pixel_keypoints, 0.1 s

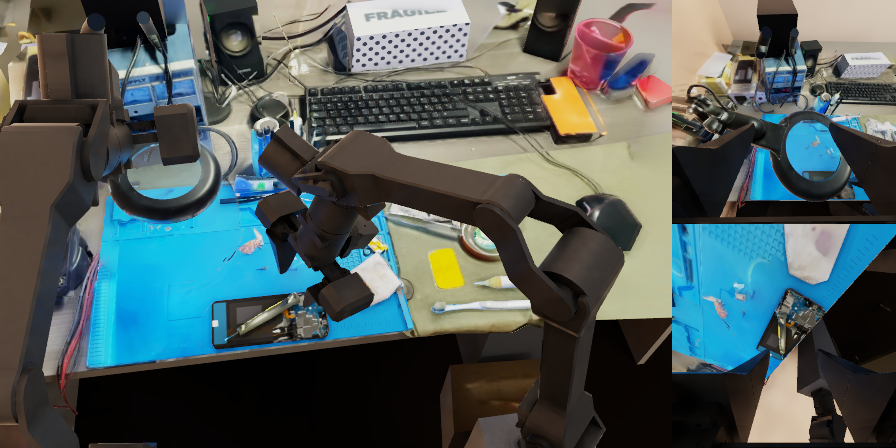R -53 80 888, -33 62 71, 57 73 -38, 55. L -245 -99 767, -10 -20 97, 99 -12 7, 86. Camera 859, 0 -60 -80

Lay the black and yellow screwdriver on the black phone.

done
